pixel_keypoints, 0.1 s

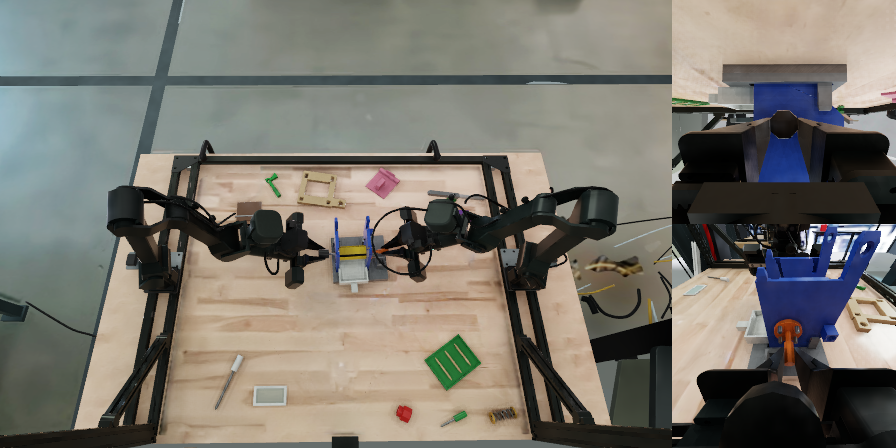R 128 68 1029, -87 26 42, -6 -90 43, 11. L -39 77 1026, 88 17 44, -4 -91 42, 22. Camera 1027, 1 -42 -91

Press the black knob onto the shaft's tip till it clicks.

R594523500550545502549534498 L443535500487539496487550505
